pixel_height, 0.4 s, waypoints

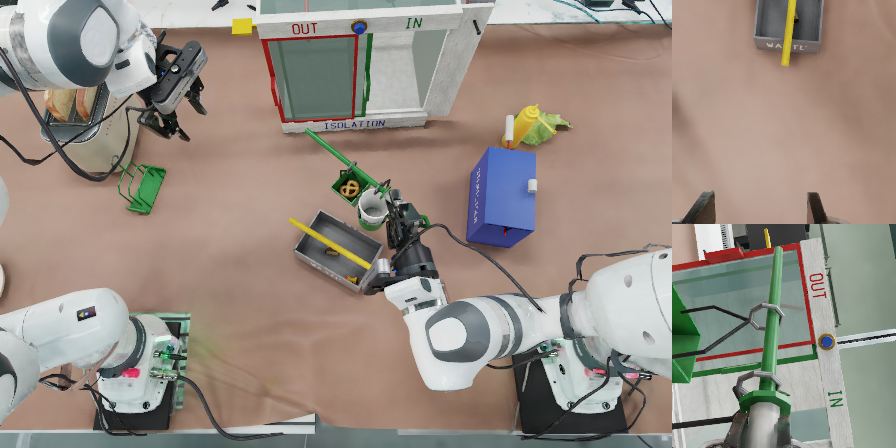R 105 727 308, -20 5 98, 17 -98 8, 18. L -286 656 435, 18 98 -5, -41 2 -91, 55. Camera 1037, -1 94 33, 100 1 0

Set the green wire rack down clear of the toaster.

R395199310500500500482 L115125353497488499501
